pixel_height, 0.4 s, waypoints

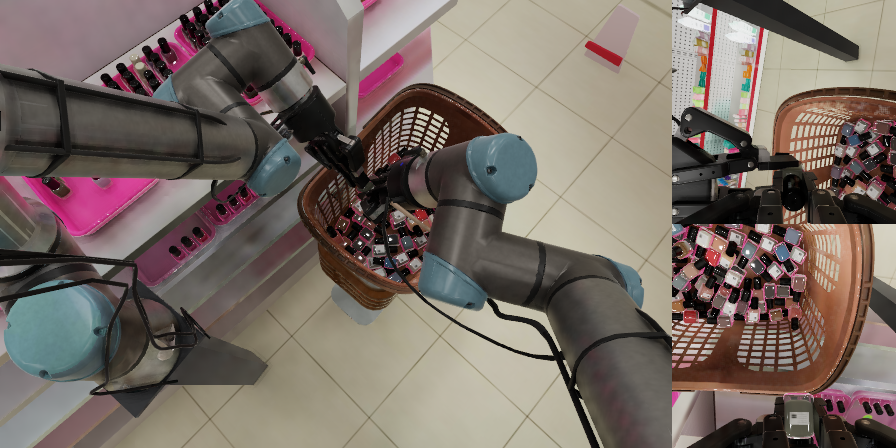R 56 676 313, -40 86 31, -60 0 -80, 25. L 32 659 328, 56 71 -43, -57 71 42, 19. Camera 750, -1 94 35, 100 1 0

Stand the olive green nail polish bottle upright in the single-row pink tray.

R371191074500500500511 L348168110500500500481
